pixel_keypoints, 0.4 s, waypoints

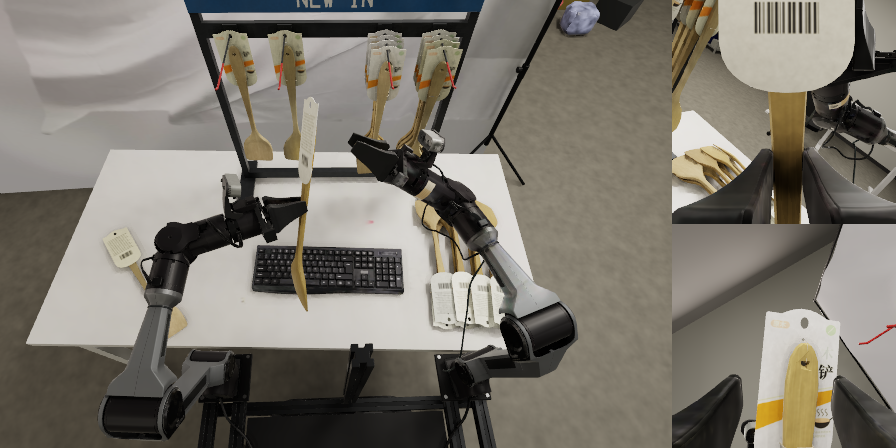R 39 -138 635, -85 -44 -28, -6 -45 89, 49. L -70 -35 679, 92 -31 23, 35 40 -85, 17. Camera 1016, 0 -51 -86

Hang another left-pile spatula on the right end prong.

R575429491524394474515376482 L402496475469470469467463449
